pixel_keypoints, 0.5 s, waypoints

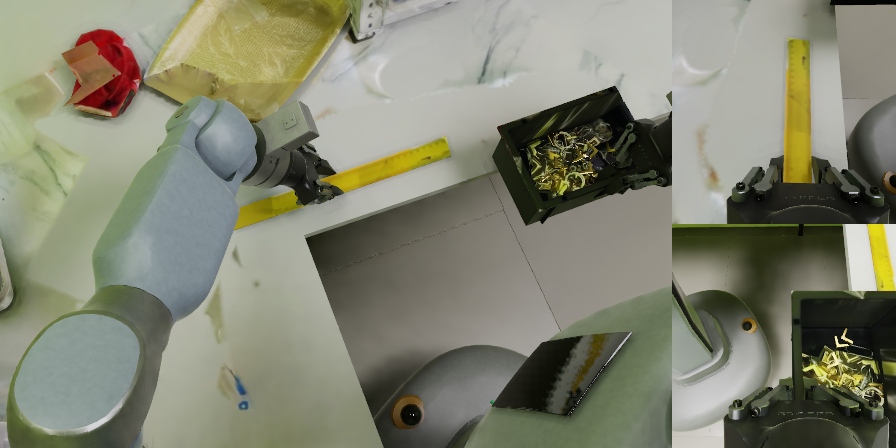R 354 -45 952, -37 42 83, -35 -89 30, 10. L -1 -61 1037, 46 10 88, 35 89 -28, 31. Camera 978, 0 -31 -95

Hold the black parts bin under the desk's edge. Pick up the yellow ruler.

R795305530737386530730368526 L459419499501448504497429495
